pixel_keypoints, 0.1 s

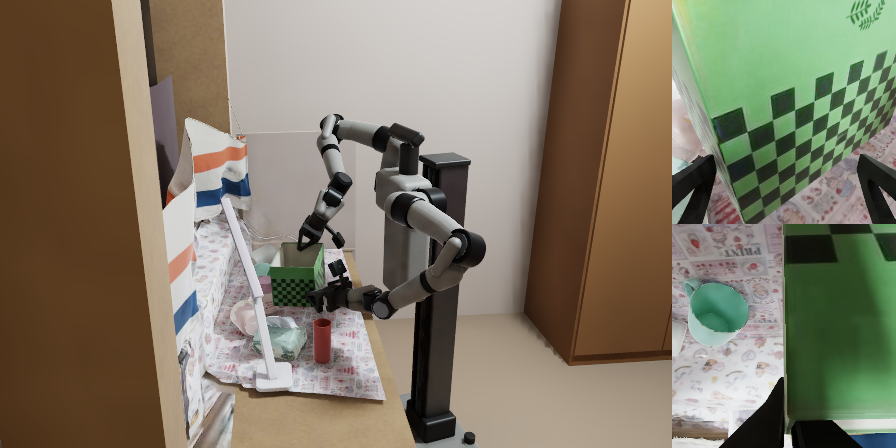R -112 75 1883, -51 77 38, -14 37 -92, 3. L -49 199 1769, -70 -10 70, 70 -27 66, 90. Base. Camera 930, 0 -94 -34

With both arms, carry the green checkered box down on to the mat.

R488498508469539505467542510 L514616506498597504473612508
